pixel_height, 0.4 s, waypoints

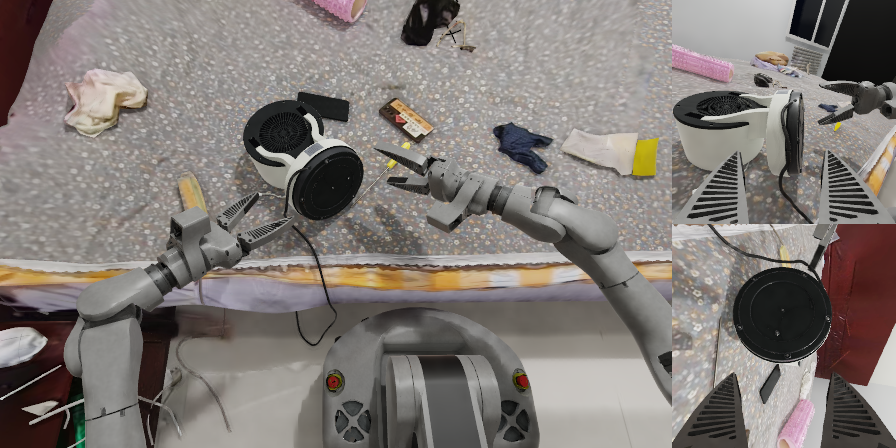R 99 675 394, -79 34 52, -31 -94 14, 119. L -154 666 283, 64 38 67, 76 -23 -60, 103. Camera 822, -2 94 35, 100 2 0

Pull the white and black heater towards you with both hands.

R382163147501498497500 L271210153500501499499
